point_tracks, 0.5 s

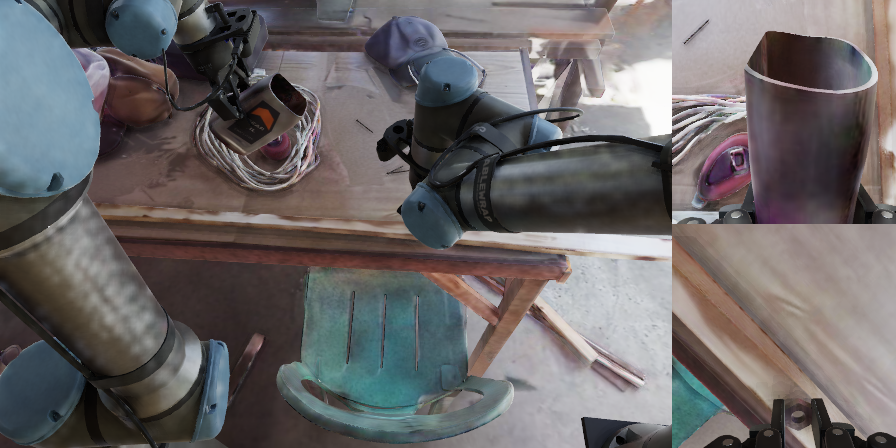R 161 -8 859, 6 56 83, 74 -58 34, 21. L -160 -205 867, 33 56 76, -10 82 -56, 57. Camera 764, -6 -56 -82
0: (432.2, 177.2, 0.760)
1: (417.2, 226.1, 0.852)
2: (432.3, 213.2, 0.866)
10: (214.1, 58.4, 0.775)
11: (244.2, 127.3, 0.845)
12: (252.7, 98.1, 0.888)

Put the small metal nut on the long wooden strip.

0: (432.7, 181.3, 0.765)
1: (421.9, 226.3, 0.860)
2: (429.2, 220.0, 0.867)
10: (214.0, 58.5, 0.775)
11: (246.5, 119.3, 0.857)
12: (250.5, 105.6, 0.877)
